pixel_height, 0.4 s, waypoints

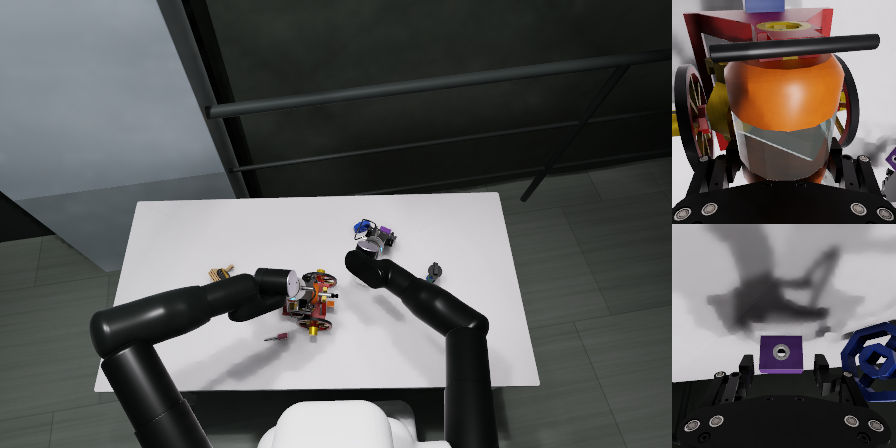R 149 1241 610, 29 71 64, -91 0 42, 49. L -66 1149 378, 26 94 21, 10 -25 96, 61. Camera 1277, 0 89 46, 100 0 0

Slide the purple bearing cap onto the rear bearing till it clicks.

R384233033499500500501 L312294125499500500483
